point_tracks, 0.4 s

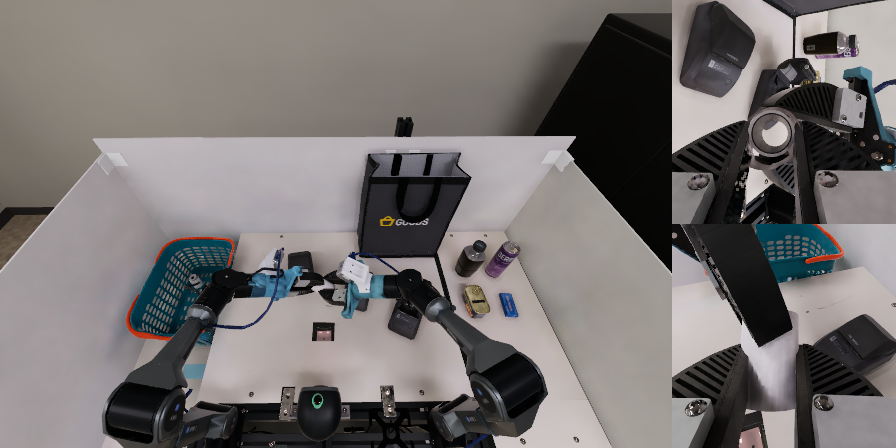R -29 173 781, -86 13 50, 26 -72 64, 26. L -53 165 773, 83 9 55, 50 -56 -66, 26. Camera 1063, 0 -64 -76
0: (364.7, 285.4, 0.721)
1: (323.0, 293.6, 0.766)
2: (327.8, 279.3, 0.796)
10: (275.0, 285.4, 0.707)
11: (320.4, 280.7, 0.758)
12: (312.9, 287.7, 0.788)

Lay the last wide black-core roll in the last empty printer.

0: (364.3, 285.0, 0.718)
1: (324.0, 289.1, 0.772)
2: (326.1, 282.8, 0.785)
10: (274.8, 285.2, 0.706)
11: (318.3, 282.1, 0.764)
12: (315.0, 285.1, 0.778)
